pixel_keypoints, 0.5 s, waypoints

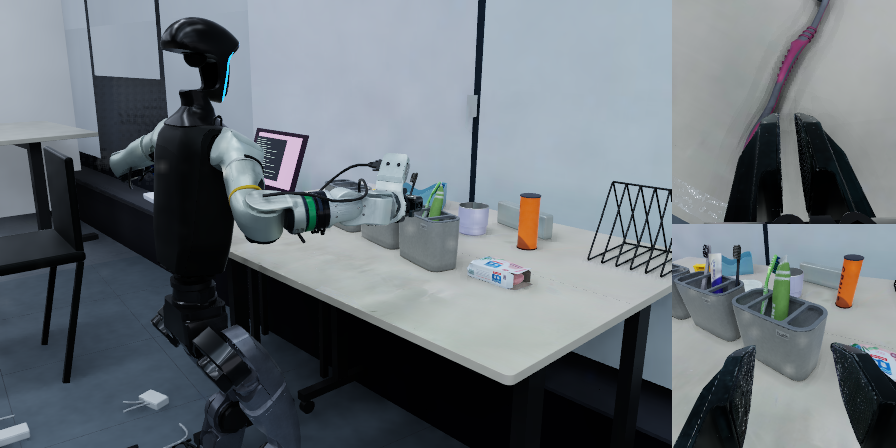R 137 -41 1183, 44 -9 89, 89 13 -43, 45. L -350 -46 1715, 21 62 76, 94 10 -34, 7. Camera 450, -1 -96 -27

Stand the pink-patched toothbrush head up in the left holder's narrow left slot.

R548474500555465501589471499 L373414538394466526384463531
